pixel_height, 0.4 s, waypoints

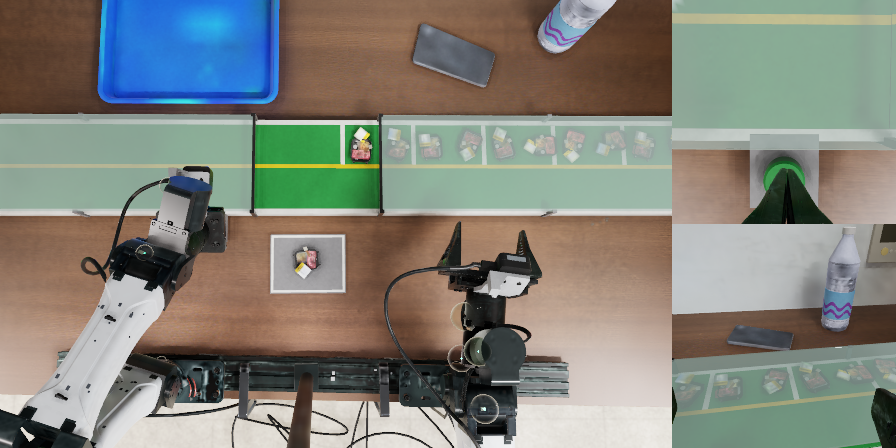R 249 806 86, 13 11 99, 99 2 -14, 93. L -202 906 125, 2 92 40, 100 -1 -1, 0. Camera 998, 2 99 12, 100 -2 0

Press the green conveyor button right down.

R490234191 L208228049494499502500
